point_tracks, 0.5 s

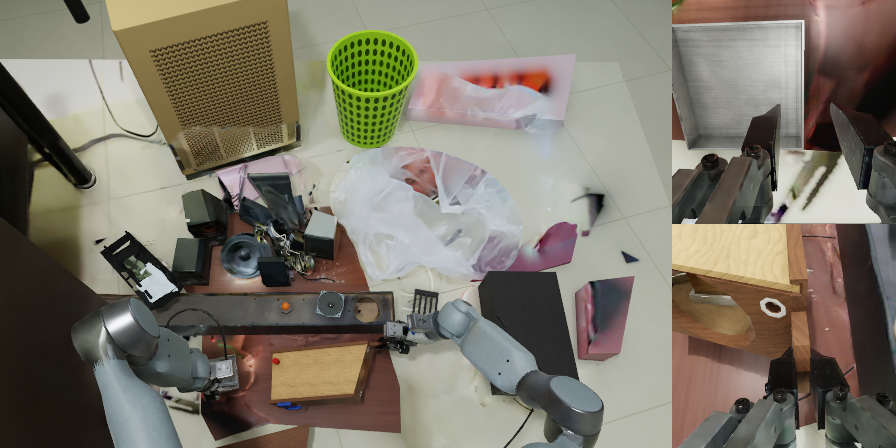R 119 356 1407, -63 39 67, -2 -87 49, 9. L -344 484 1410, 1 46 89, 21 87 -45, 32. Camera 1528, -2 -48 -88
0: (406.7, 336.0, 1.327)
1: (377.0, 350.6, 1.400)
2: (376.4, 340.8, 1.414)
10: (208.4, 382.4, 1.304)
11: (219.6, 398.2, 1.399)
12: (217.8, 380.2, 1.422)

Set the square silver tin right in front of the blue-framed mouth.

0: (416.3, 315.5, 1.283)
1: (391.0, 332.8, 1.366)
2: (389.9, 325.9, 1.376)
10: (208.4, 382.4, 1.304)
11: (219.5, 398.4, 1.399)
12: (217.8, 380.1, 1.422)
